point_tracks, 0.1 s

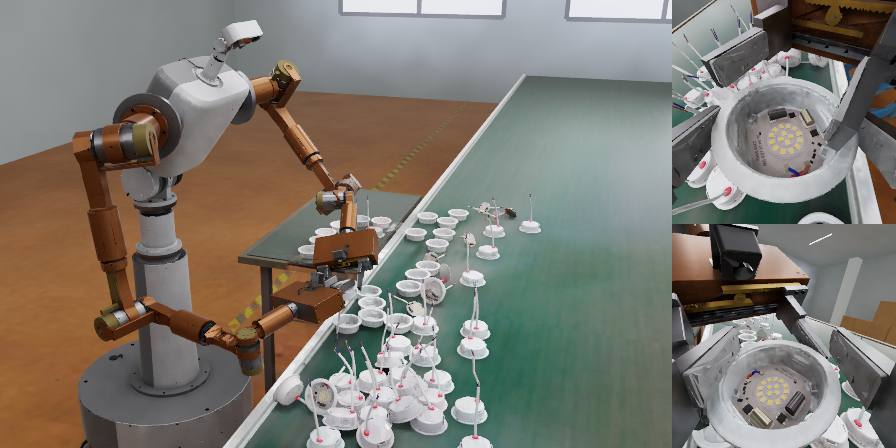R 12 136 1669, 71 -36 61, 67 8 -74, 53. L 17 149 1688, -7 75 -65, -94 16 29, 71. Camera 874, 0 -94 -34
0: (303.5, 303.7, 1.596)
1: (330.8, 279.7, 1.696)
2: (351.8, 284.1, 1.642)
10: (346.5, 247.6, 1.766)
11: (325.4, 289.4, 1.701)
12: (361.6, 284.1, 1.674)

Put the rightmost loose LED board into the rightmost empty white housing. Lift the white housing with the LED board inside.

0: (303.4, 303.8, 1.596)
1: (330.8, 279.7, 1.696)
2: (351.7, 284.1, 1.642)
10: (348.7, 248.1, 1.768)
11: (328.1, 289.7, 1.703)
12: (363.5, 284.5, 1.677)
